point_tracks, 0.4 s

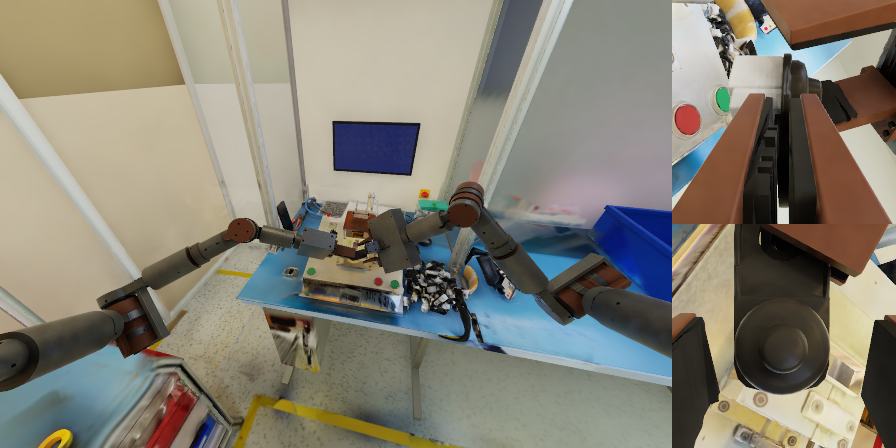R 86 79 654, -57 35 74, -29 -93 22, 44. L 40 82 650, 96 23 17, 23 -31 -92, 3. Base. Head 0 34. Camera 684, -2 -82 -57
0: (398.2, 239.1, 0.564)
1: (369.5, 262.6, 0.647)
2: (362.4, 241.2, 0.661)
10: (308.8, 243.9, 0.630)
11: (351.3, 252.1, 0.639)
12: (348.9, 253.7, 0.661)
base: (0.000, 0.000, 0.000)
head: (0.000, 0.599)

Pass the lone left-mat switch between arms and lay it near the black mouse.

0: (398.3, 239.5, 0.564)
1: (367.1, 255.5, 0.651)
2: (364.9, 248.8, 0.656)
10: (308.5, 243.8, 0.631)
11: (350.8, 252.1, 0.642)
12: (348.8, 253.5, 0.660)
